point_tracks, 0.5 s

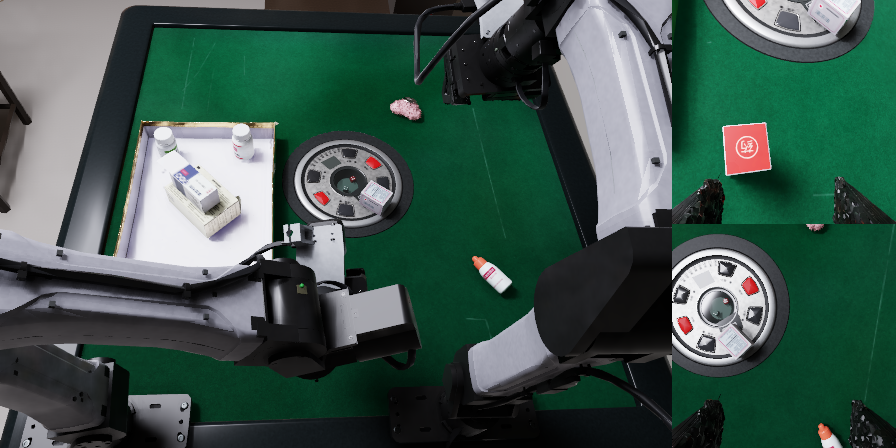R 168 -165 618, -15 10 98, 98 -11 16, 58. L -6 77 634, 9 -20 98, 99 -10 -11, 50. Camera 704, 7 -52 -85
0: (519.3, 48.9, 0.500)
1: (440.3, 94.3, 0.612)
2: (498.7, 90.0, 0.624)
10: (319.8, 320.0, 0.517)
11: (358.5, 281.4, 0.630)
12: (304.5, 286.2, 0.638)

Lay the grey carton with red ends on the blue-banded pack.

0: (519.4, 48.8, 0.500)
1: (440.3, 94.2, 0.611)
2: (498.8, 89.9, 0.624)
10: (318.0, 331.6, 0.529)
11: (352.7, 287.9, 0.642)
12: (299.9, 292.0, 0.648)
